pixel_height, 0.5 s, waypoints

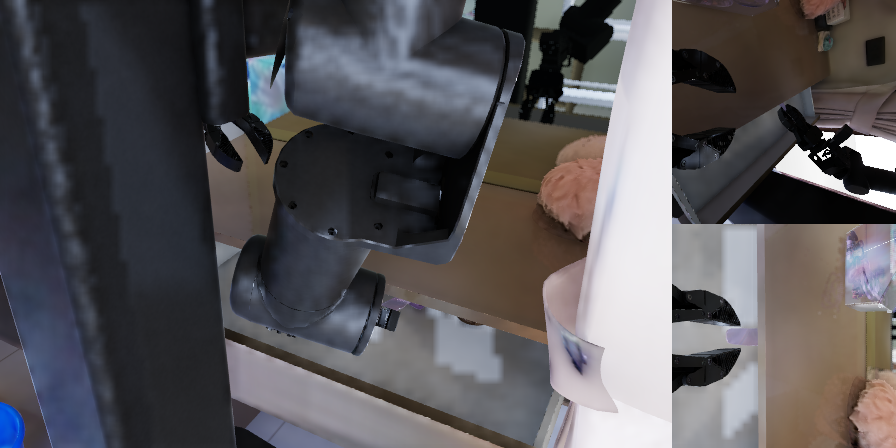R 56 517 700, 40 63 66, 86 -1 -51, 28. L -137 383 941, 52 52 -67, -79 0 -61, 45. Camera 604, 0 47 88, 100 0 0

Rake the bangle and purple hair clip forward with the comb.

R383311078500500500472 L251158221500500500501
